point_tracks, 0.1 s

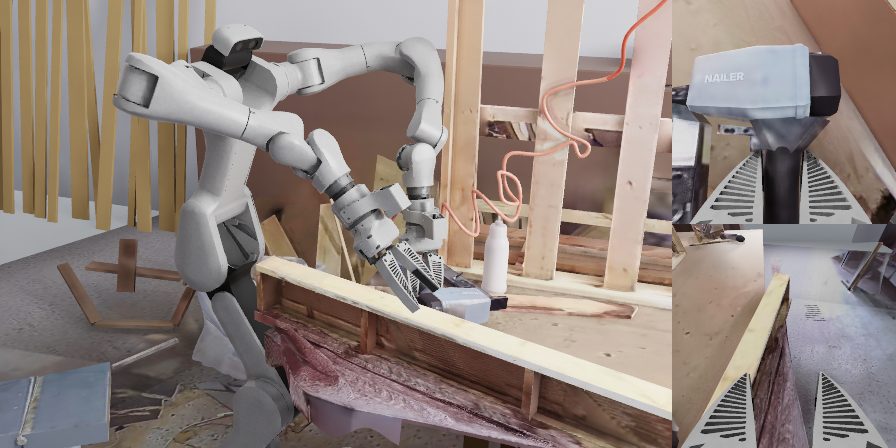R 162 133 1447, 60 80 -5, -47 30 -83, 87. L 214 177 1851, 7 99 8, -92 10 -37, 51. Base. Camera 877, 0 -94 -34
0: (383.7, 243.8, 1.454)
1: (433.1, 284.3, 1.492)
2: (411.5, 306.0, 1.403)
10: (422.2, 248.2, 1.841)
11: (412.1, 299.8, 1.838)
12: (438.3, 295.8, 1.865)
base: (0.000, 0.000, 0.000)

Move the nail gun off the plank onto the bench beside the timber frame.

0: (383.7, 243.8, 1.454)
1: (433.2, 284.2, 1.492)
2: (411.4, 306.1, 1.403)
10: (430.0, 252.1, 1.815)
11: (423.3, 304.6, 1.811)
12: (445.3, 300.4, 1.836)
